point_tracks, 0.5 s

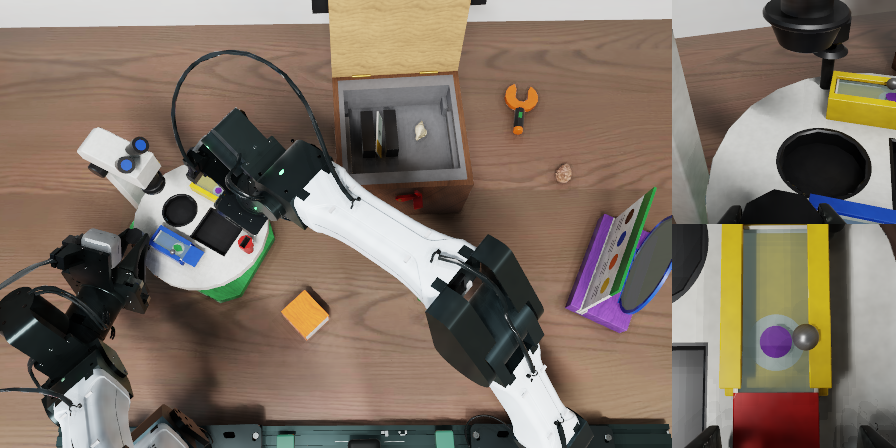R -141 -38 846, -42 6 91, 51 -81 29, 43. L -279 22 798, 27 -78 56, 96 25 -11, 25. Camera 914, -2 -35 -94
0: (264.9, 188.9, 0.737)
1: (227.9, 215.6, 0.837)
2: (251.7, 181.2, 0.855)
10: (91.4, 315.6, 0.731)
11: (149.9, 244.1, 0.796)
12: (120.2, 236.0, 0.801)

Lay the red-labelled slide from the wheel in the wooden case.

0: (265.5, 188.6, 0.735)
1: (236.4, 203.6, 0.841)
2: (244.0, 192.7, 0.846)
10: (91.5, 315.7, 0.731)
11: (148.6, 243.8, 0.796)
12: (121.6, 236.5, 0.801)
